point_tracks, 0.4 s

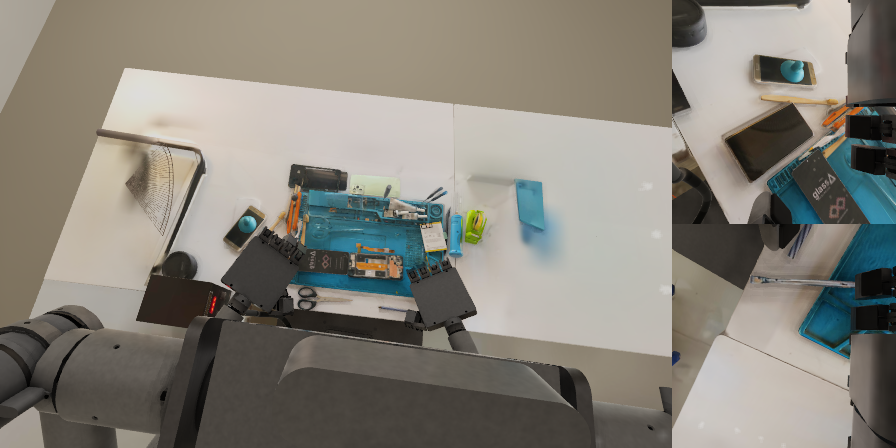R 254 228 974, 25 49 84, -48 82 -33, 72, tips -106 -35 153, -141 -109 146, -121 -132 149, -52 -80 42, -35 -101 41. L -150 125 888, -25 19 95, -10 -98 17, 76, tips -107 43 150, -142 125 146, -117 143 148, -47 84 40, -29 104 40. Camera 1035, 0 -30 -96
0: (424.6, 290.9, 0.873)
1: (432.2, 290.3, 0.989)
2: (419.6, 319.3, 0.959)
3: (-0.106, -0.035, 0.153)
4: (-0.141, -0.109, 0.146)
5: (-0.121, -0.132, 0.149)
6: (-0.052, -0.080, 0.042)
7: (-0.035, -0.101, 0.041)
10: (282.3, 269.7, 0.774)
11: (276.4, 254.0, 0.896)
12: (278.9, 291.5, 0.880)
13: (-0.107, 0.043, 0.150)
14: (-0.142, 0.125, 0.146)
15: (-0.117, 0.143, 0.148)
16: (-0.047, 0.084, 0.040)
17: (-0.029, 0.104, 0.040)

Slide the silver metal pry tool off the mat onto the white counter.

0: (425.3, 295.1, 0.870)
1: (432.7, 294.4, 0.985)
2: (420.6, 323.1, 0.955)
7: (-0.035, -0.102, 0.040)
10: (282.2, 269.7, 0.774)
11: (276.4, 254.2, 0.896)
12: (278.9, 291.2, 0.880)
